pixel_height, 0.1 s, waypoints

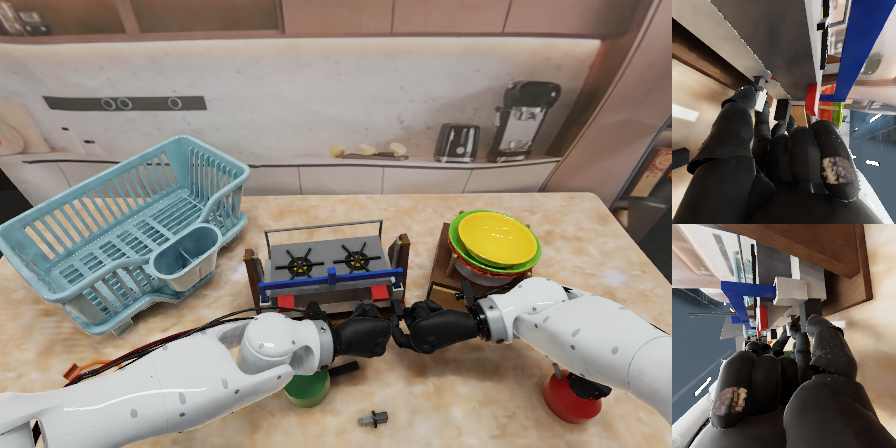R 116 633 366, -46 67 58, 87 22 43, 14, tips 2 -139 181, -4 -159 181, -10 -140 106, 3 -137 95, 18 -130 87. L 50 639 363, 1 79 62, 99 -9 10, 9, tips 3 143 177, 2 163 173, -15 141 92, 4 140 85, 17 139 82. Camera 692, -1 71 70, 100 1 0

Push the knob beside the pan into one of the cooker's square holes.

R397321057499498500486 L362317057501499500491t500500500i500500500
